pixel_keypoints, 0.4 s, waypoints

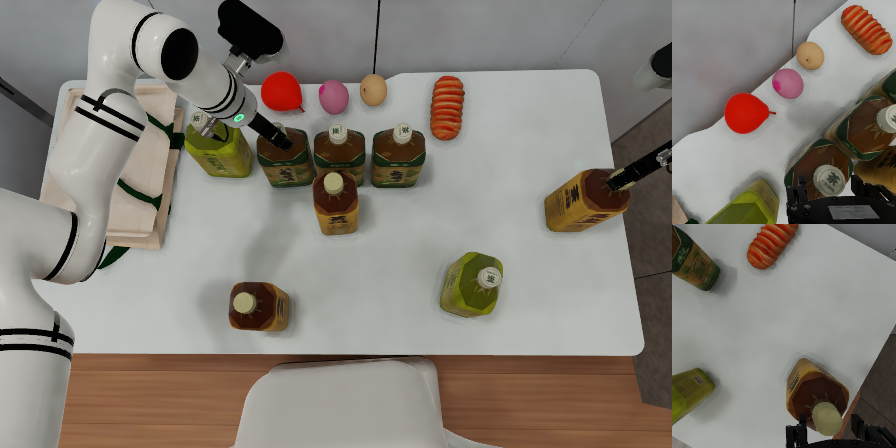R 443 -75 650, 4 25 97, 87 -48 9, 51. L -105 -151 724, 21 6 98, 75 63 -20, 53. Camera 848, -4 -25 -97

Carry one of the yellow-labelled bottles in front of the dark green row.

R842381529781436528791426521 L408332500454386499421346501
